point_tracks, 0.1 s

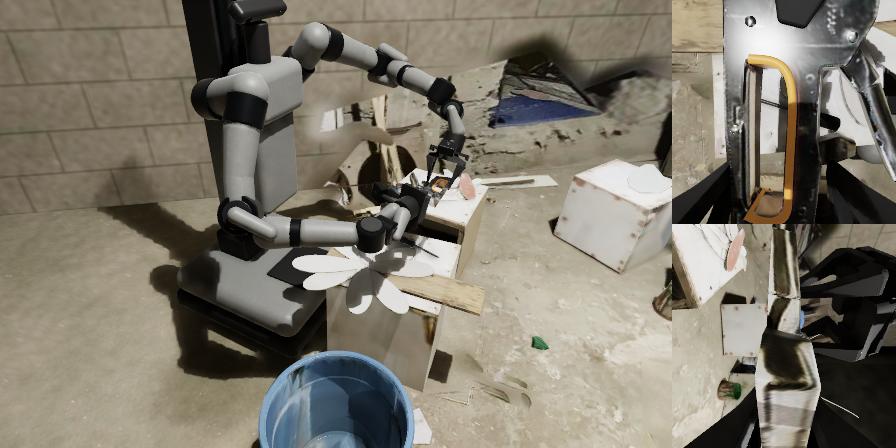R 232 -69 1041, 63 -32 71, 16 -84 -51, 22. L 282 -114 1109, -29 94 21, -89 -34 30, 56. Base. Camera 1064, 0 -83 -56
0: (402.4, 210.7, 0.956)
1: (424.2, 204.2, 1.052)
2: (428.6, 189.7, 1.030)
10: (454.3, 139.4, 1.084)
11: (425.8, 178.1, 1.121)
12: (452.7, 186.6, 1.098)
base: (0.000, 0.000, 0.000)

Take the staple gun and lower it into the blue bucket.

0: (402.3, 210.7, 0.957)
1: (425.3, 200.5, 1.047)
2: (427.4, 193.7, 1.036)
10: (454.3, 139.4, 1.084)
11: (431.6, 179.9, 1.116)
12: (446.7, 184.7, 1.103)
